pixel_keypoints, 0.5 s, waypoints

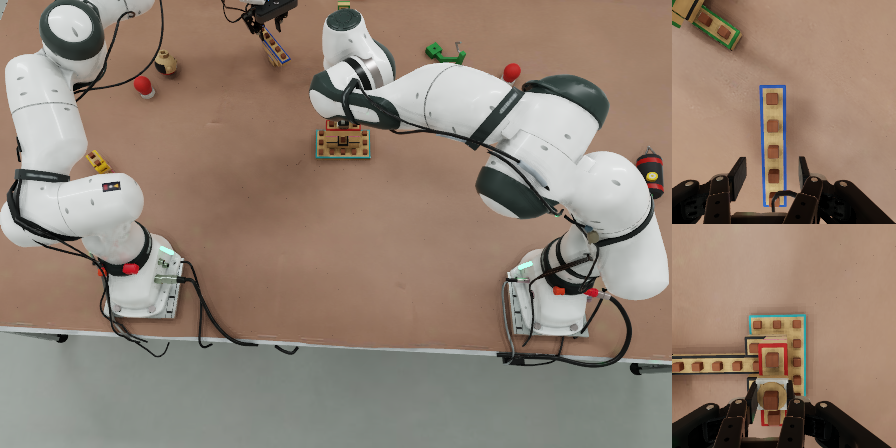R 21 -278 1183, 2 35 94, -1 94 -35, 31. L -196 -568 1304, 1 36 93, -83 52 -19, 56. Camera 1138, -1 -36 -93

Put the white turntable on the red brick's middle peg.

R508312515509348509509357519 L428165500424222501444208499
